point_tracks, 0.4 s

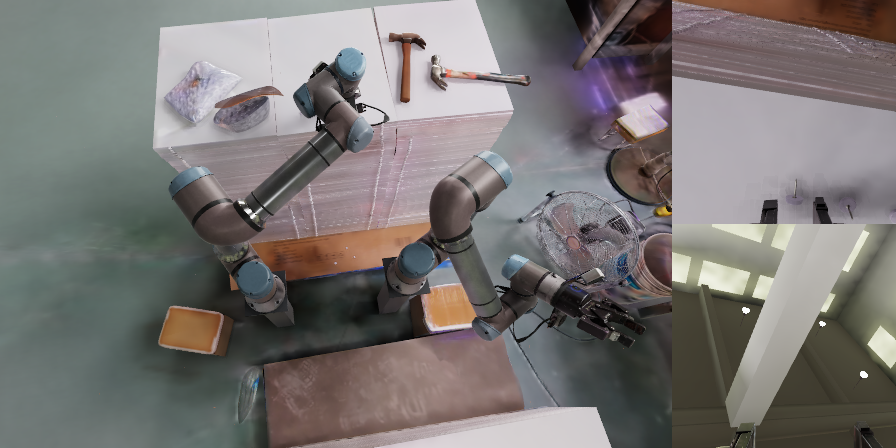R 682 254 860, 59 43 -68, 81 -27 53, 62. L 0 -382 1212, -12 1 99, -95 27 -12, 24. Camera 2097, 0 -38 -92
0: (580.6, 305.1, 0.942)
1: (627.8, 343.3, 0.838)
2: (641.9, 327.9, 0.881)
10: (340.8, 91.9, 1.093)
11: (329.3, 106.8, 1.209)
12: (342.4, 103.6, 1.214)

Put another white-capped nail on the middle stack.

0: (580.6, 305.0, 0.942)
1: (627.8, 343.2, 0.838)
2: (641.8, 327.9, 0.881)
10: (343.9, 112.3, 1.040)
11: (333.3, 125.9, 1.158)
12: (347.1, 123.8, 1.161)
